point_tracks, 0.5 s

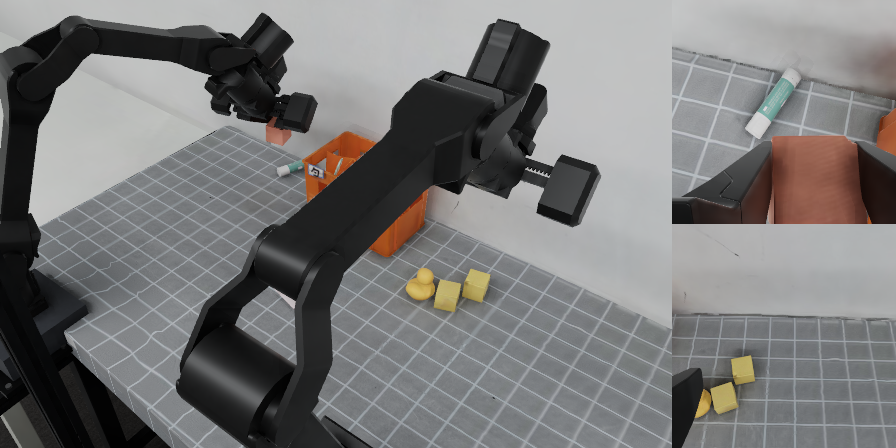R 202 -48 697, 48 13 87, 79 36 -49, 86. L -105 -187 1126, 28 23 93, 91 25 -34, 30. Camera 737, 0 -77 -63
0: (486.4, 158.1, 0.593)
1: (472.6, 166.6, 0.723)
2: (560.4, 197.6, 0.671)
10: (251.0, 93.0, 1.014)
11: (290.2, 123.9, 1.118)
12: (266.4, 118.6, 1.134)

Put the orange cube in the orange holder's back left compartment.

0: (486.5, 158.1, 0.593)
1: (472.7, 166.6, 0.723)
2: (560.5, 197.6, 0.671)
10: (313.9, 86.2, 0.992)
11: (346.7, 114.8, 1.096)
12: (337.9, 110.5, 1.105)
